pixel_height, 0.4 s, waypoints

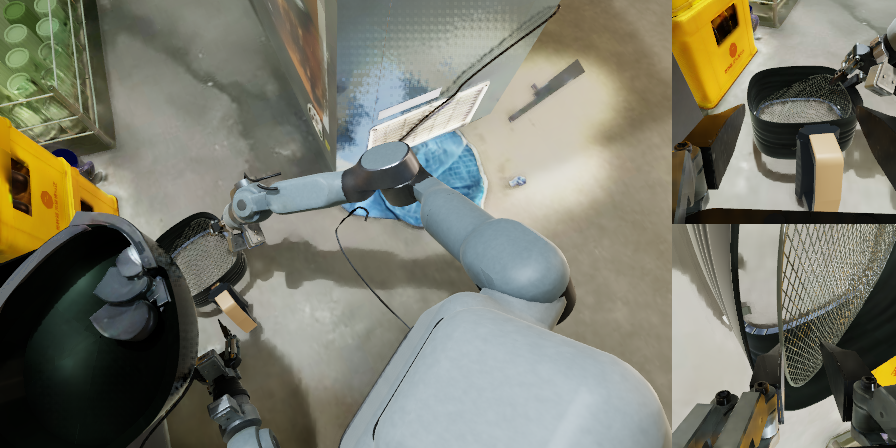R -348 1216 363, -54 84 1, -75 -47 -46, 26. L -289 995 70, -48 42 77, 85 0 53, 71. Camera 1333, 0 95 30, 100 0 0

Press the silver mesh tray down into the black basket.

R216230124510496486501 L205331339
